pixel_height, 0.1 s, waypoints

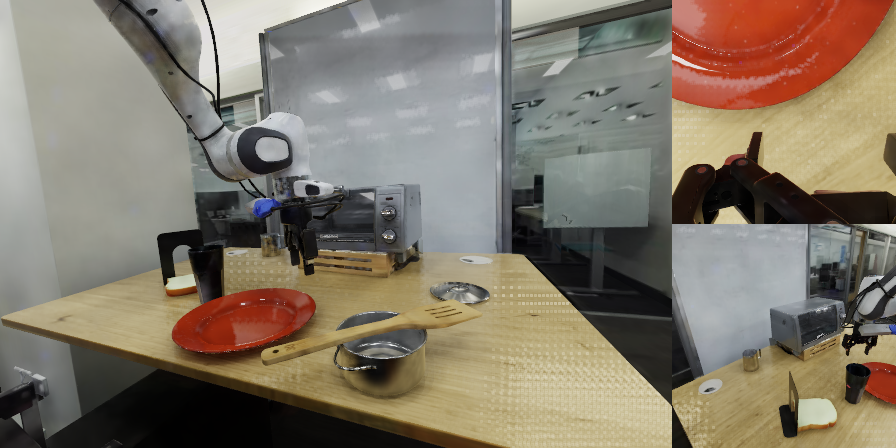R -93 186 629, 1 100 2, -46 -1 89, 88. Camera 250, -1 13 99, 100 7 0

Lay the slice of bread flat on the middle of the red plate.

R298266065497503502499
